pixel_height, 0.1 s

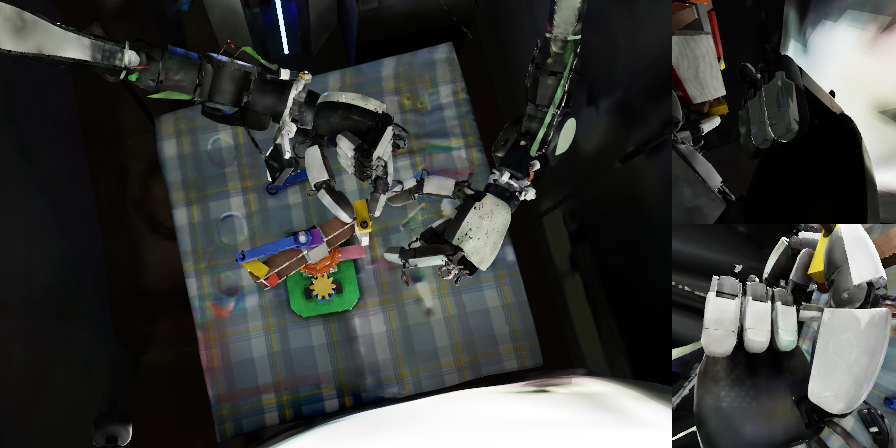R 31 896 197, 19 47 -86, -98 3 -20, 14, tips 39 93 70, 40 53 76, 22 77 8, 37 76 -6, 51 75 -20. L 81 972 190, -99 -16 6, -5 -2 -100, 57, tips 43 -112 70, 41 -29 72, 27 -70 9, 41 -69 -5, 55 -66 -17. Camera 1104, 0 98 20, 100 0 0

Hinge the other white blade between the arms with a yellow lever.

R359212209497499501486t500500500i500499500 L396228132500500500507t500500500i500499500
